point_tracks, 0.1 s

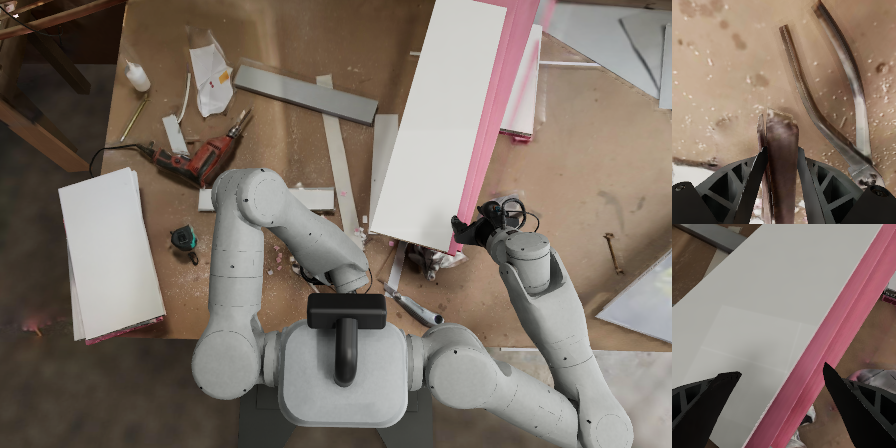R 318 -25 1110, -20 -38 90, 96 -27 10, 68. L 1 137 1287, -8 13 99, -92 37 -13, 26. Camera 1306, 0 -31 -95
0: (492.4, 233.5, 1.002)
1: (450.3, 218.7, 1.106)
2: (484.2, 209.0, 1.114)
10: (340.3, 271.5, 1.168)
11: (328.7, 275.8, 1.284)
12: (343.8, 269.6, 1.290)

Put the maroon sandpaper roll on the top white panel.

0: (475.3, 225.3, 1.013)
1: (435.7, 214.9, 1.121)
2: (468.9, 205.1, 1.129)
10: (332.7, 266.6, 1.116)
11: (324.5, 269.5, 1.232)
12: (331.0, 266.1, 1.236)
